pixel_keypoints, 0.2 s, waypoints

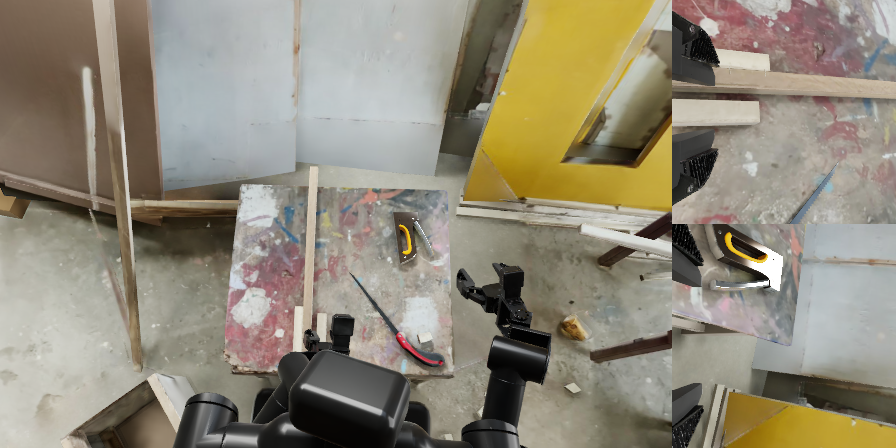R 387 112 1296, -16 -54 83, 98 -16 8, 82. L -35 301 1284, -18 -18 97, 97 12 20, 41. Camera 1379, 1 -37 -93

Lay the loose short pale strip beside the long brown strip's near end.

L489684484494655484474654487
